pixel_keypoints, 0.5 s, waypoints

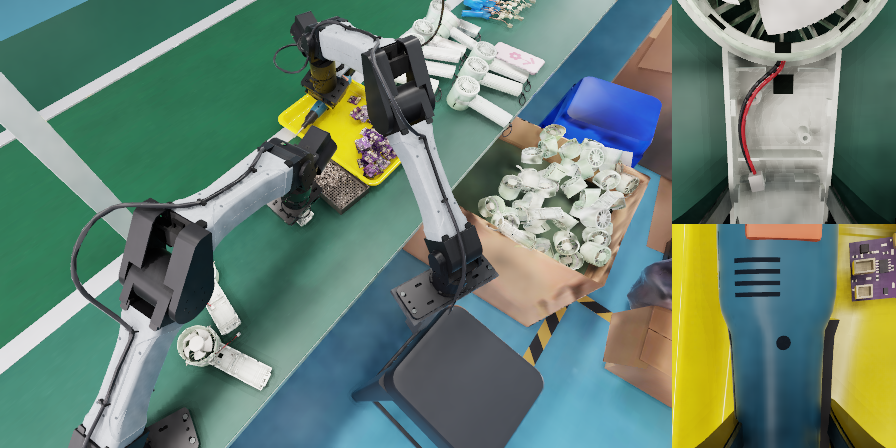R -23 -323 956, 4 17 98, 84 53 -13, 34. L -94 -36 812, -14 22 97, 66 -71 25, 41. Camera 698, -1 -50 -87

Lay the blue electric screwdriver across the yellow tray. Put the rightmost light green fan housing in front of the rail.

R491271495483299498507321494 L460449496471456500446494493
